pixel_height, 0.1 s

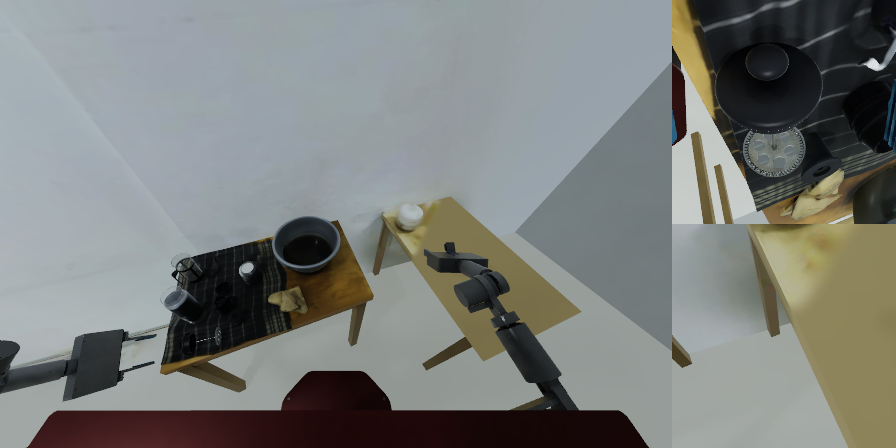R 374 649 465, 1 66 75, 100 1 -2, 74. L -600 776 177, 40 82 41, -24 -34 91, 69. Base. Camera 897, 0 73 69, 100 0 0

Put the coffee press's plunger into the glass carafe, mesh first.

R438253249 L159348103500500499490 B500500500
